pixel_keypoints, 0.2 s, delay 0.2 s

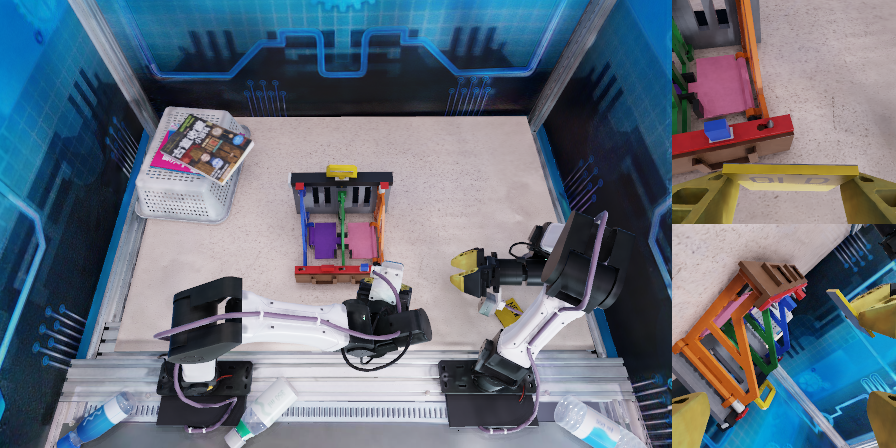R 266 103 918, -95 1 30, -28 32 -90, 79. L 108 132 883, 24 -42 88, 97 16 -19, 51. Camera 970, -1 -49 -87

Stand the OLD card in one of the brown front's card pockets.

R677572497619559500619588492 L535622549544573554517575540
